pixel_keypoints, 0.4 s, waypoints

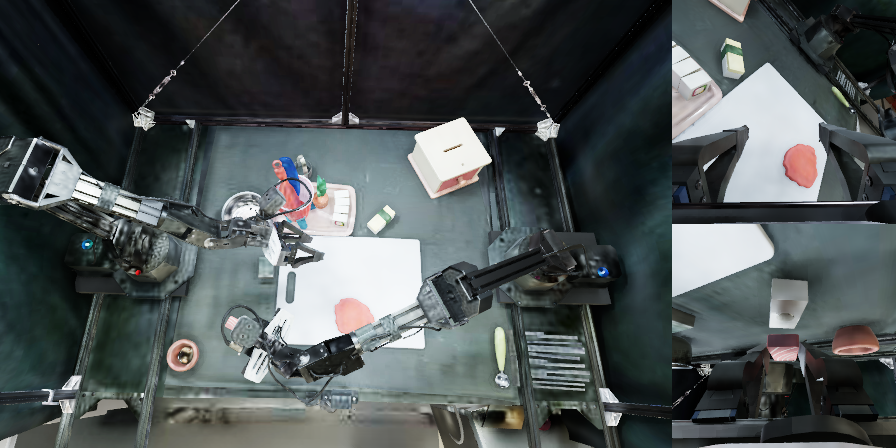R -203 241 874, -70 -13 70, -47 82 -32, 28. L -50 52 854, 88 12 46, 36 43 -82, 67. Camera 967, 1 -37 -93

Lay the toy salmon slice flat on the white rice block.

R443684532415650525408666531 L425527500484550500472521500
